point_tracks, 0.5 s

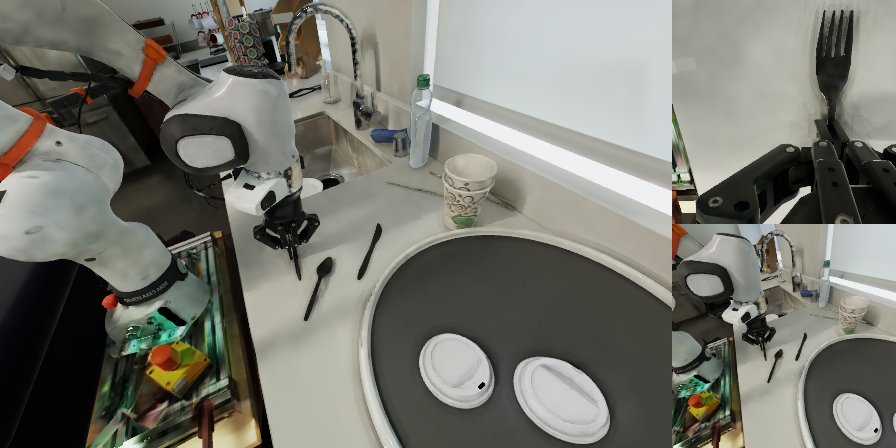R -91 60 577, 5 75 66, 96 -21 17, 6. Camera 435, -15 -72 -67
0: (282.8, 207.9, 0.498)
1: (286.8, 253.9, 0.575)
2: (299.0, 251.0, 0.580)

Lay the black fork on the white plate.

0: (282.7, 207.4, 0.500)
1: (288.4, 252.5, 0.579)
2: (297.7, 250.2, 0.582)
